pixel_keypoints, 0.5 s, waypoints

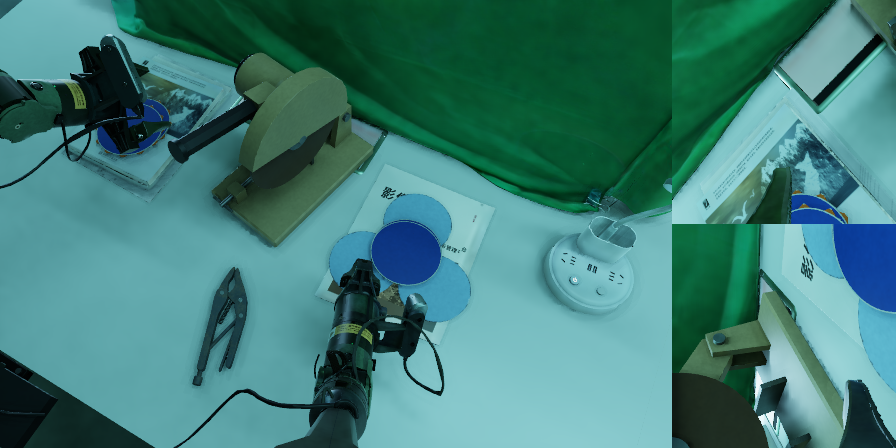R 39 76 806, 13 -54 83, -12 83 55, 26. L -274 -184 792, 44 -24 86, 36 93 8, 76. Camera 829, 1 -47 -88

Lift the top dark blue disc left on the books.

R415714430398582398397609407 L201401629260407634258321588
